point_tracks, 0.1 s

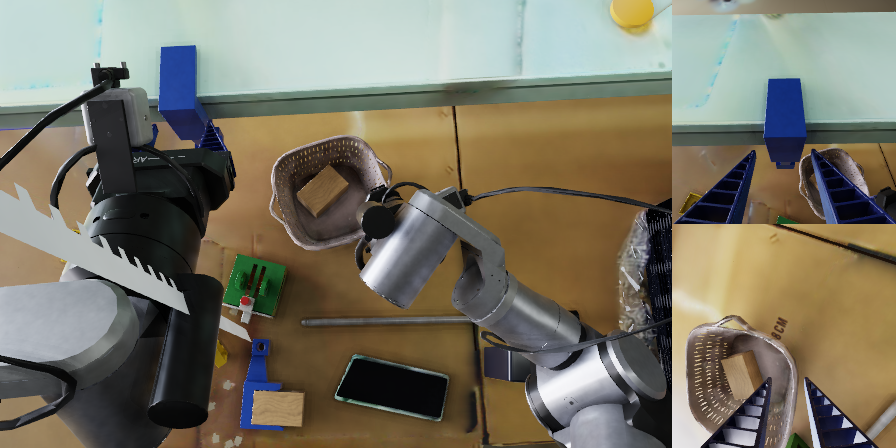R 80 0 827, 4 -13 99, 41 91 10, 35. L -160 -98 517, -5 -72 70, 100 -6 0, 56. Camera 924, 0 -24 -97
0: (389.5, 234.6, 0.708)
1: (377.8, 208.8, 0.824)
2: (391.2, 238.8, 0.830)
10: (157.9, 210.2, 0.434)
11: (218.0, 126.9, 0.517)
12: (144.3, 131.6, 0.517)

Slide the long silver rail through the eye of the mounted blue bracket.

0: (397.9, 244.0, 0.708)
1: (387.4, 219.3, 0.826)
2: (399.5, 249.6, 0.829)
10: (155.5, 224.7, 0.421)
11: (218.1, 136.7, 0.504)
12: (142.3, 141.1, 0.504)
